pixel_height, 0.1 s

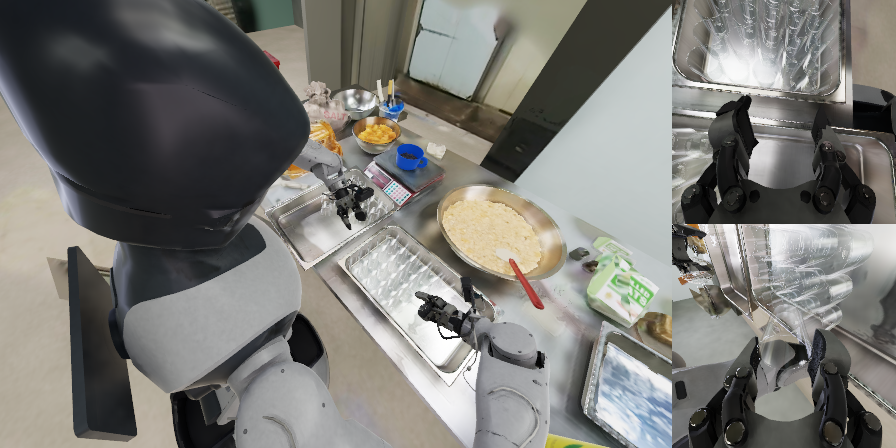R 264 693 208, -49 60 63, 39 80 -45, 53. L 80 691 503, 46 62 -64, -72 -17 -67, 61. Camera 843, 0 81 59, 100 0 0

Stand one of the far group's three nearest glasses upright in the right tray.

R428308150482498483486 L349214147522498515501
